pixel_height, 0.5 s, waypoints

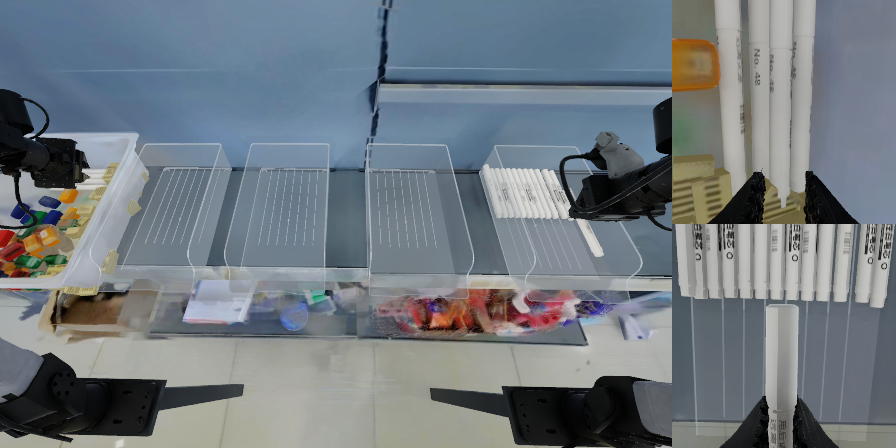R 441 439 268, 0 97 25, 100 0 -2, 12. L -599 499 423, -25 86 45, 0 -47 88, 22. Camera 560, -1 87 49, 100 1 0

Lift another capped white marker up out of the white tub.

R581214124498500500488 L083174057498499500499
